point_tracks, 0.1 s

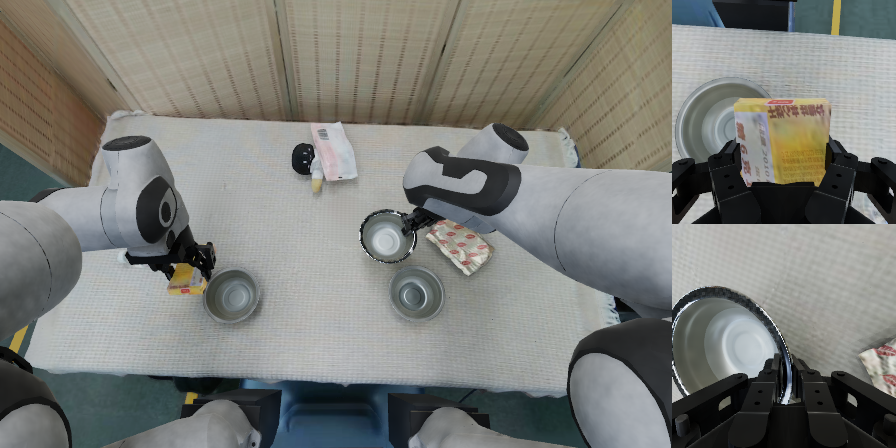R 176 13 830, -32 47 82, 88 -16 44, 7. L -320 114 762, 1 73 68, -100 4 -2, 62. Camera 875, 1 -38 -92
0: (438.2, 203.1, 0.731)
1: (405.3, 230.2, 0.824)
2: (414.2, 228.3, 0.836)
10: (171.7, 237.2, 0.681)
11: (170.8, 276.6, 0.761)
12: (208.8, 275.1, 0.763)

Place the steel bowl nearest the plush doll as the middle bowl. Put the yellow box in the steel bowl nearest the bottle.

0: (426.3, 214.2, 0.723)
1: (395.6, 239.8, 0.817)
2: (402.4, 238.3, 0.826)
10: (182.3, 250.2, 0.672)
11: (190.1, 288.2, 0.753)
12: (209.5, 287.4, 0.754)
